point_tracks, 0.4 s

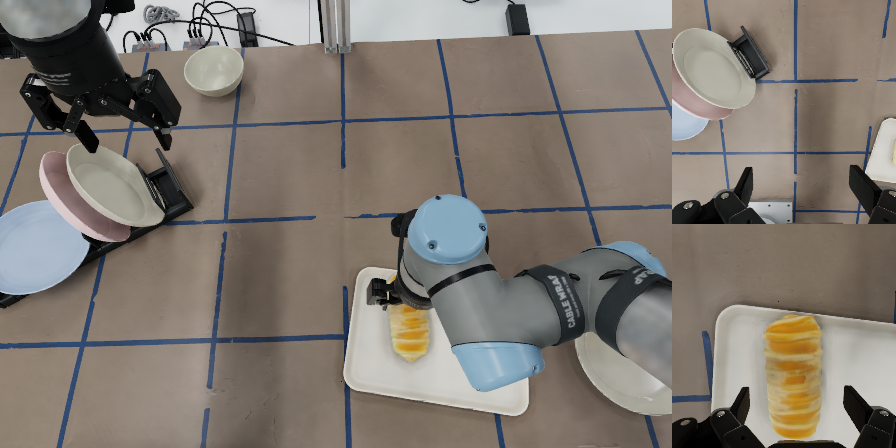R 126 135 724, 4 42 91, 100 1 -5, 88. L -253 -96 538, 3 52 85, 100 -3 -2, 88. Camera 785, -4 -42 -91
0: (421.6, 283.8, 0.615)
1: (379.1, 304.3, 0.726)
2: (444.2, 305.4, 0.721)
10: (81.3, 67.1, 0.435)
11: (175.7, 145.8, 0.537)
12: (89.3, 148.3, 0.539)

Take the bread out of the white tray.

0: (420.6, 288.4, 0.624)
1: (378.7, 307.9, 0.735)
2: (443.1, 309.1, 0.730)
